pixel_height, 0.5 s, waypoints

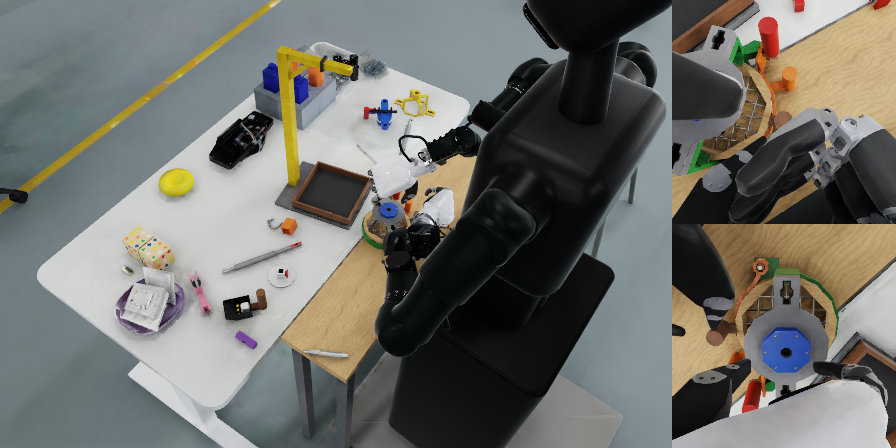R 136 1034 889, 0 100 5, -99 1 -16, 50, tips -14 109 193, -15 184 201, -26 128 150, -48 134 143, -69 139 137. L 219 1069 881, -21 87 45, 91 0 42, 27, tips 57 131 192, 60 181 201, 60 135 146, 80 139 136, 101 145 128. Camera 1143, 0 78 62, 100 0 0

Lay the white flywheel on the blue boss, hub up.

R412133204503521497506t500501500i500499500 L423215074500500500506t500501500i500499500
